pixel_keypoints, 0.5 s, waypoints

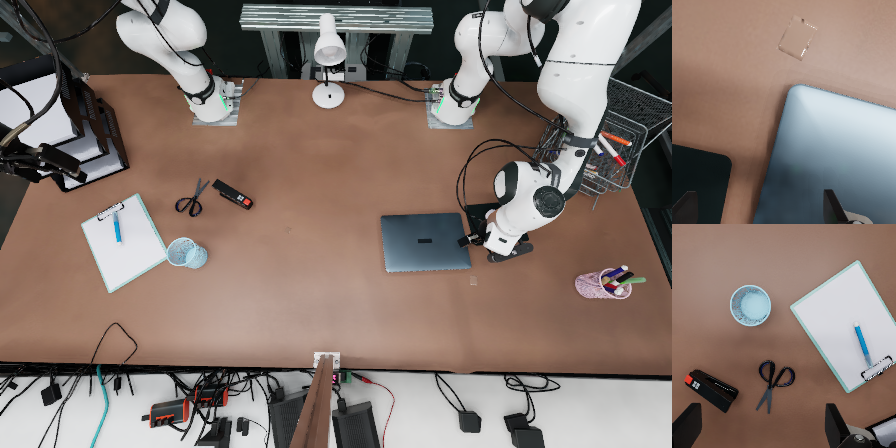R -560 -92 532, -2 32 95, -100 -1 -2, 89. L 475 59 900, 2 32 95, -95 30 -8, 88. Camera 931, 0 -32 -95

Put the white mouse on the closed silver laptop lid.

L691468528659501517676475531
